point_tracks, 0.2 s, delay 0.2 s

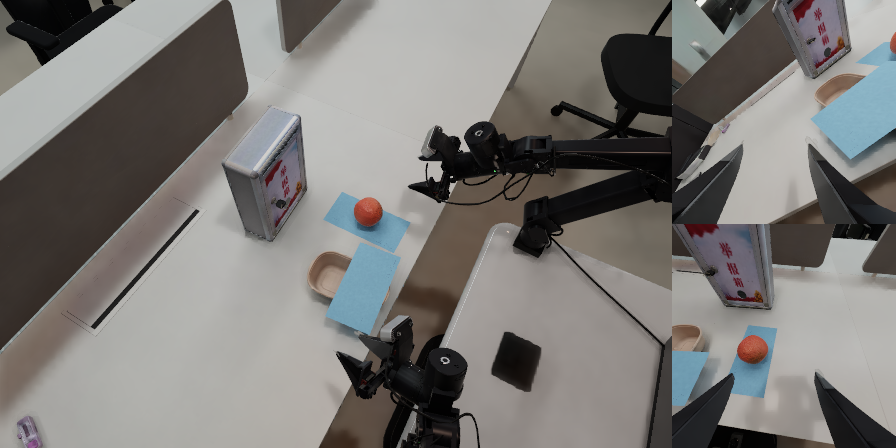R 195 -121 1013, -76 4 64, 36 -80 49, 88. L 34 233 815, -79 -35 51, 59 -20 78, 73. Camera 956, 0 -53 -85
0: (468.4, 165.5, 0.936)
1: (412.8, 189.7, 0.987)
2: (425.1, 155.7, 1.040)
10: (409.9, 381.9, 0.754)
11: (367.5, 337.8, 0.851)
12: (339.8, 358.7, 0.779)

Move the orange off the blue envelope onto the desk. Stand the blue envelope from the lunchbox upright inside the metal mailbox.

0: (423.7, 169.6, 0.946)
1: (387.6, 211.0, 1.012)
2: (393.8, 175.3, 1.068)
10: (431.6, 357.5, 0.786)
11: (382.5, 333.5, 0.883)
12: (366.0, 333.7, 0.818)
